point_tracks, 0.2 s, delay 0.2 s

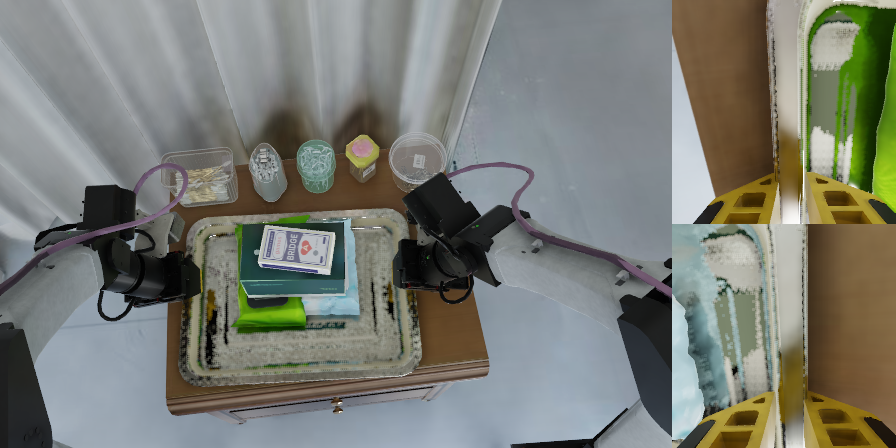R 110 80 860, -31 28 91, 95 10 30, 14. L -225 95 860, 37 23 90, 92 -21 -32, 13. Camera 847, -2 -41 -91
0: (447.1, 258.8, 0.751)
1: (398.3, 275.7, 0.855)
2: (418.5, 277.2, 0.865)
10: (134.2, 274.1, 0.752)
11: (197.7, 284.2, 0.854)
12: (179.5, 287.9, 0.865)

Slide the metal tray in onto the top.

0: (446.4, 236.3, 0.754)
1: (400.3, 255.4, 0.859)
2: (412.1, 255.7, 0.866)
10: (132.0, 270.6, 0.741)
11: (190.6, 277.7, 0.849)
12: (179.4, 280.6, 0.855)
